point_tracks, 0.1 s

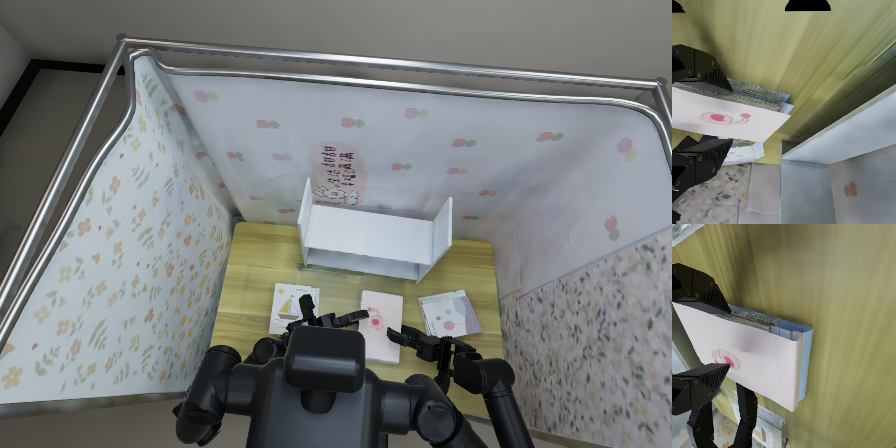R 201 358 1191, -60 -14 79, -79 -6 -61, 63. L 85 315 1199, 81 -3 59, 50 -49 -71, 60. Camera 1280, 2 -41 -91
0: (424.1, 344.8, 1.096)
1: (404.1, 328.9, 1.217)
2: (387.1, 331.8, 1.166)
10: (332.4, 324.0, 1.128)
11: (367.9, 313.4, 1.170)
12: (354.7, 320.5, 1.227)

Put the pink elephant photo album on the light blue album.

0: (423.6, 345.2, 1.096)
1: (402.9, 329.6, 1.214)
2: (386.7, 332.5, 1.165)
10: (333.0, 324.5, 1.126)
11: (368.6, 314.6, 1.168)
12: (355.6, 321.6, 1.224)
